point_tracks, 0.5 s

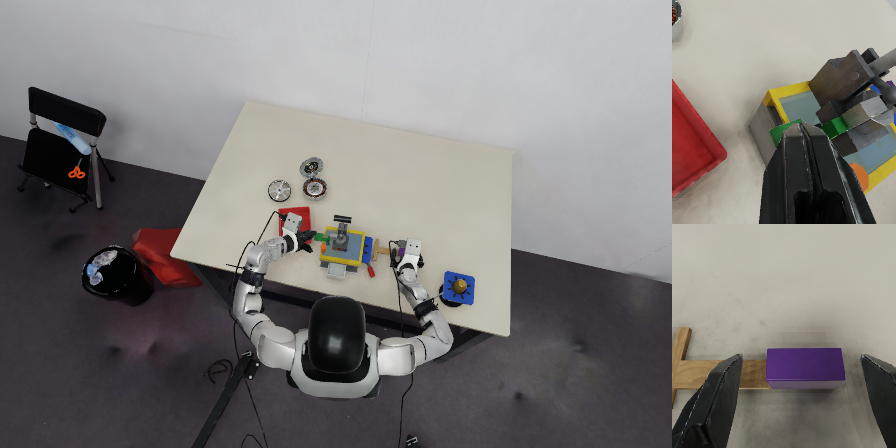R 242 95 1268, 14 -51 85, 98 18 -5, 74. L -72 28 1177, 67 -27 69, 74 32 -59, 0. Camera 1193, 2 -48 -88
0: (407.3, 273.5, 1.166)
1: (392.8, 249.2, 1.271)
2: (419.9, 254.3, 1.266)
10: (284.7, 244.4, 1.094)
11: (315.7, 233.8, 1.171)
12: (311.2, 231.7, 1.183)

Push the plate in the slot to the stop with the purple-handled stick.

0: (406.8, 273.4, 1.188)
1: (398.6, 250.6, 1.291)
2: (414.1, 253.4, 1.287)
10: (284.7, 244.4, 1.094)
11: (315.7, 233.8, 1.171)
12: (311.2, 231.6, 1.183)
